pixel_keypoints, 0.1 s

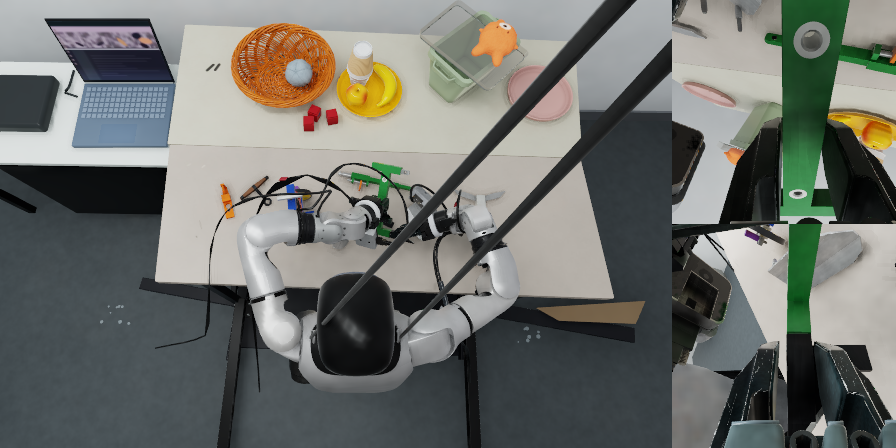R 141 23 991, -85 25 47, 42 -21 88, 21. L 109 -56 988, 44 -36 82, -89 -24 38, 20. Camera 1046, 1 -31 -95

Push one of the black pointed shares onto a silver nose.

R609495499559517509562514491 L526491500542463496550466504
